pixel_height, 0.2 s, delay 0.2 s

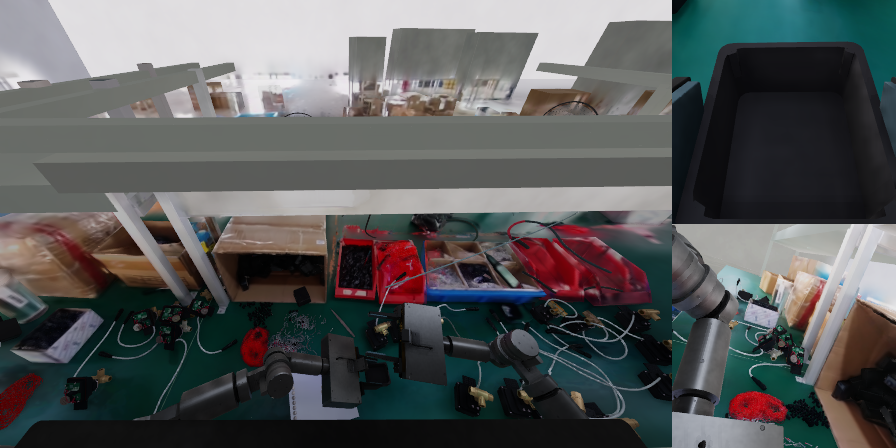R 85 517 250, -99 -9 12, 14 -32 94, 74. L 103 712 235, 86 51 7, 7 1 -100, 51. Base. Camera 787, 0 62 78, 100 0 0

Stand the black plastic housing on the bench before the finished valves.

R373334270500500500501 L376372058501499500487 B500500500
